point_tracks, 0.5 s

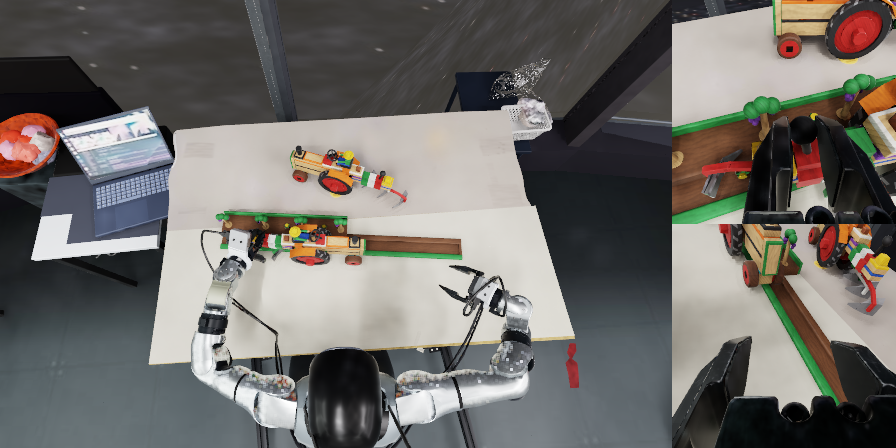R 294 138 889, -77 -35 53, 46 -88 9, 54. L -214 24 953, 33 -65 69, 94 32 -15, 17. Camera 1031, -2 -37 -93
0: (495.4, 298.2, 0.826)
1: (442.3, 289.5, 0.886)
2: (454.7, 264.0, 0.893)
10: (237.0, 263.9, 0.871)
11: (265.5, 234.7, 0.951)
12: (253.6, 230.5, 0.956)

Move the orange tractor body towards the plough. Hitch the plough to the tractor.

0: (495.4, 298.3, 0.826)
1: (442.3, 289.7, 0.886)
2: (454.8, 264.0, 0.893)
10: (251.8, 270.6, 0.862)
11: (271.6, 237.7, 0.946)
12: (263.9, 236.2, 0.948)
